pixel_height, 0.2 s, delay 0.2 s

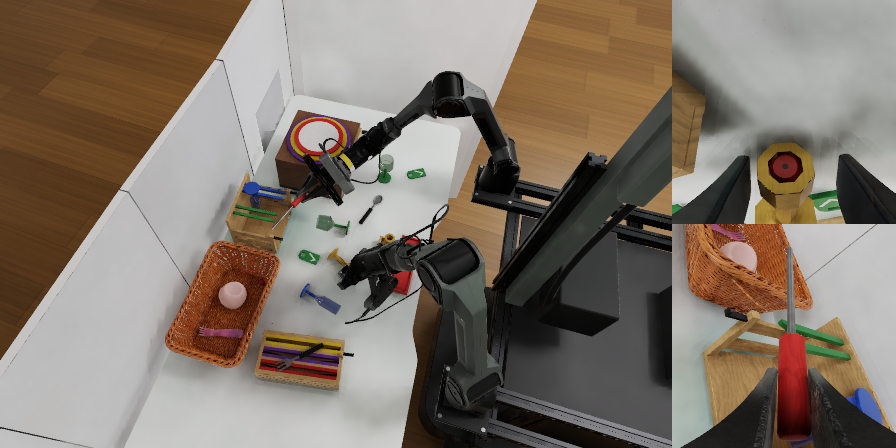R -88 959 665, -78 26 -58, -56 -70 44, 15. L 37 1087 518, -45 84 30, -66 -9 -74, 46. Camera 1107, 0 85 52, 100 0 0

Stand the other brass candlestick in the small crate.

R302197148500500500485 L350268018502499498501
